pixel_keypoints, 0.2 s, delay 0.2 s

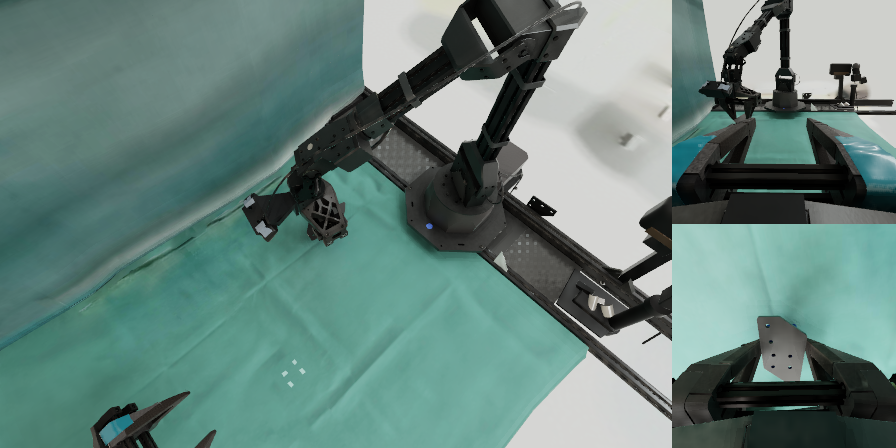R -33 0 735, 3 45 89, -51 -76 40, 46. L -181 242 455, 71 -69 11, 68 65 -34, 56. Camera 689, 0 -47 -89

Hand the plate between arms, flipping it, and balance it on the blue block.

R481455505493516508480485501 L282880500374828498339750501
